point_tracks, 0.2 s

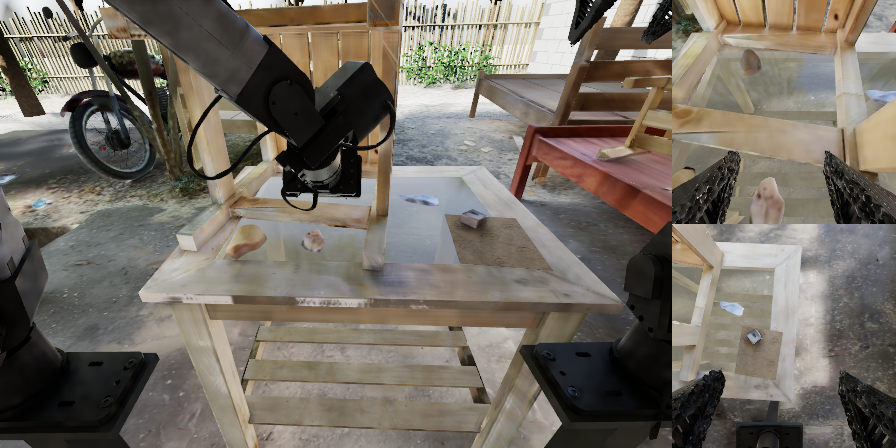R 353 -243 377, 0 52 85, 100 0 0, 94. L -19 -68 509, 2 9 100, 100 3 -2, 70. Camera 304, -1 -85 -52
0: (718.6, -107.5, 0.275)
1: (569.8, 32.1, 0.377)
2: (660.1, 32.0, 0.377)
10: (319.3, 164.4, 0.389)
11: (351.1, 185.2, 0.508)
12: (298.1, 183.5, 0.510)

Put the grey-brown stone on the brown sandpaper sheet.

0: (718.7, -107.7, 0.275)
1: (569.8, 31.9, 0.377)
2: (660.1, 31.9, 0.377)
10: (307.5, 149.8, 0.417)
11: (336.7, 171.3, 0.539)
12: (285.8, 171.7, 0.535)
